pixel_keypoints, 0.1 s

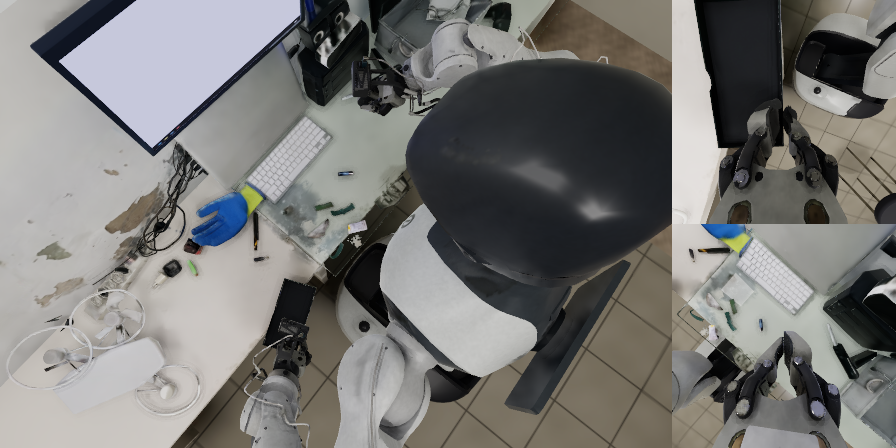R 68 -289 807, -65 14 75, -3 -99 17, 0. L -97 311 888, 15 -33 93, 96 29 -5, 2. Camera 983, 0 -22 -98

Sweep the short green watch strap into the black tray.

R554326517522369519520358519 L468716502485672500481668500
